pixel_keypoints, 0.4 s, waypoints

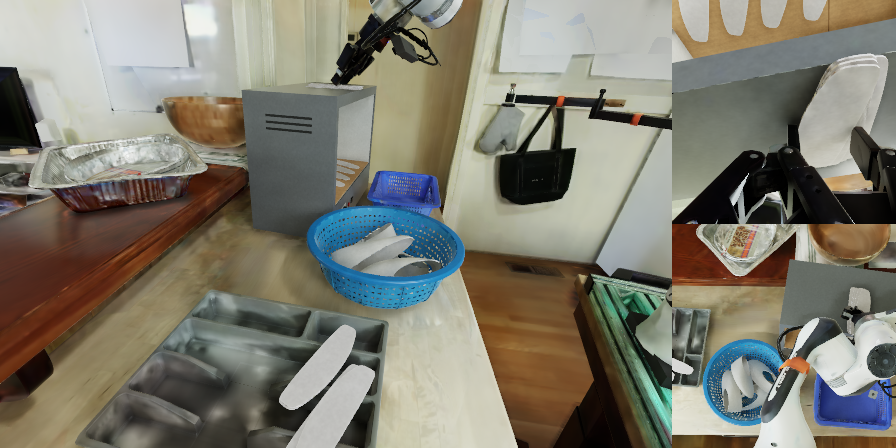R 10 -374 851, -61 60 52, -45 28 -85, 39. Camera 401, 4 -90 -44

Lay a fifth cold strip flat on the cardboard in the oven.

R533228502507289497499287505
